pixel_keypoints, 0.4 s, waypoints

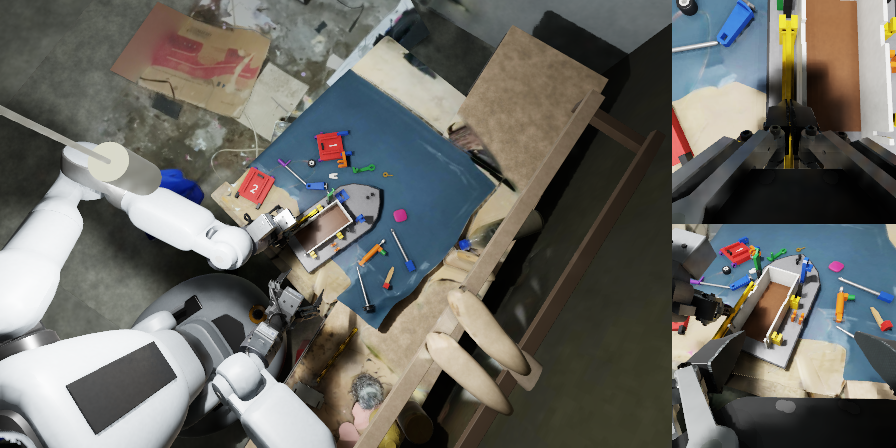R -76 145 904, 41 -56 72, 85 53 -7, 98. L -122 0 1044, 42 -18 89, 58 81 -11, 5. Camera 1087, 0 -13 -99

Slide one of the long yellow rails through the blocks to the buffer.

R448633500453564500490600500 L439510501463501501459495500
